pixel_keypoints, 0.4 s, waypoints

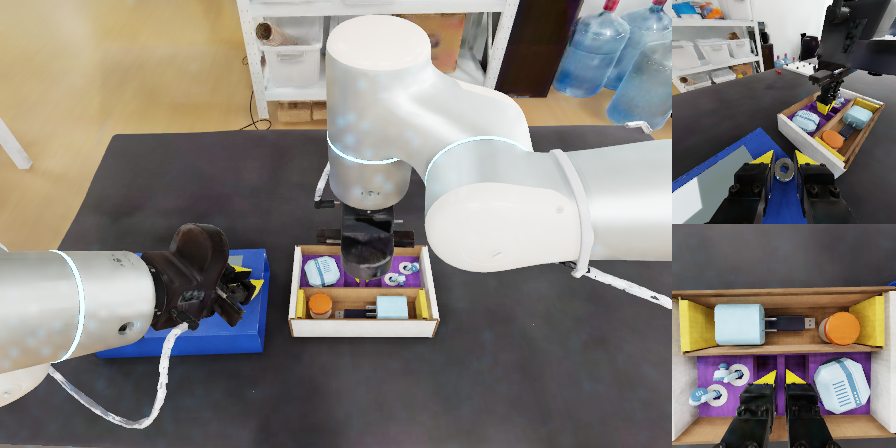R 42 75 681, 1 67 74, -100 -2 2, 8. L -125 85 624, 51 3 86, 74 50 -45, 22. Camera 595, -1 -67 -75

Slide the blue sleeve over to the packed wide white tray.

R519504483523581486511581486 L347600501421596506408579496
